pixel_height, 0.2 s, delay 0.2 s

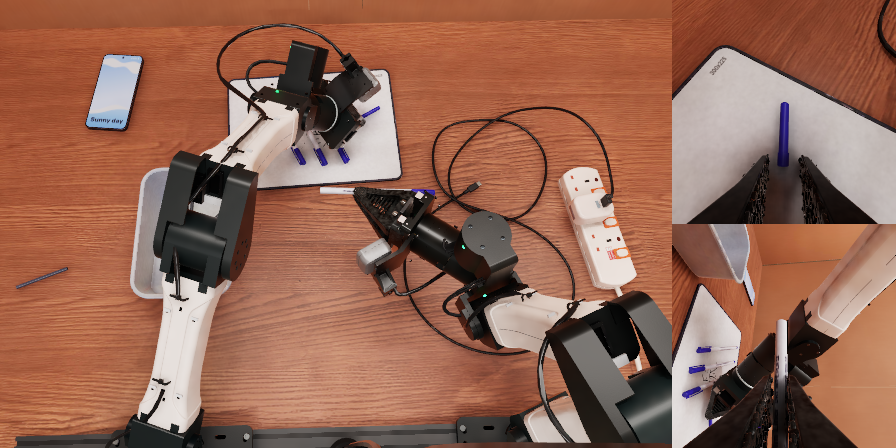R 36 731 316, -82 5 58, -1 -100 7, 8. L 34 887 536, 58 73 36, 54 -1 -84, 19. Camera 905, 0 93 35, 100 0 0

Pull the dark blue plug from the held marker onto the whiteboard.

R364197175500500500494 L354106061506500499501
